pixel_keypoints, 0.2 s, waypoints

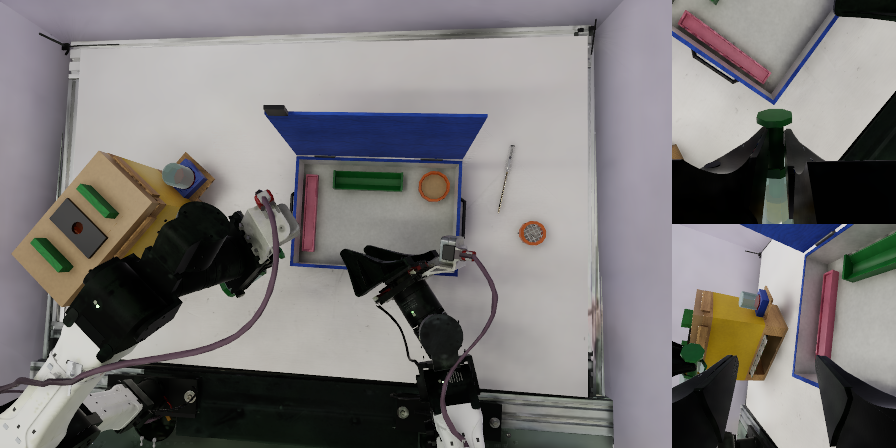R 45 48 715, -50 -82 28, 55 -4 84, 66. L -102 49 668, 62 -17 76, 53 81 -26, 13. Camera 896, -13 -5 -99

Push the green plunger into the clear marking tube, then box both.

R589611502548507517577507495 L406558537460527546455510534
